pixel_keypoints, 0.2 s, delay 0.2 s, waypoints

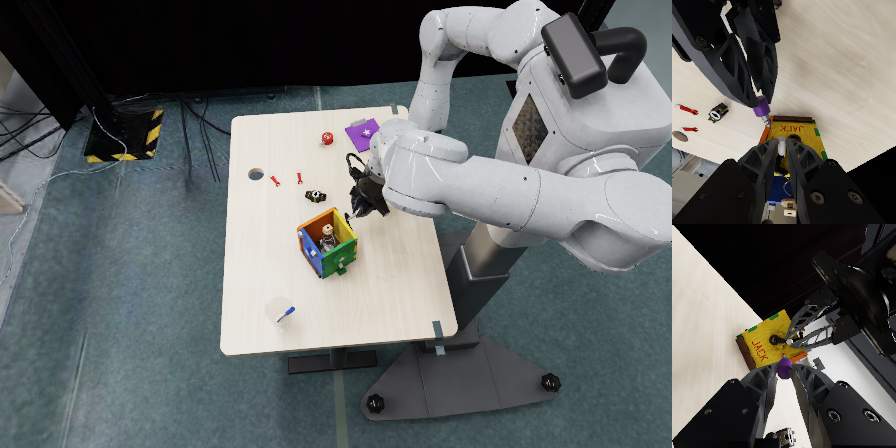R 79 -64 1167, -68 65 -34, -38 -71 -59, 18. L 52 -29 1116, -31 56 77, 54 77 -35, 9. Camera 1071, 0 -50 -86

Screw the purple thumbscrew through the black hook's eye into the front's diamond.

R569447484536485485534475495 L537440500522488501518479499
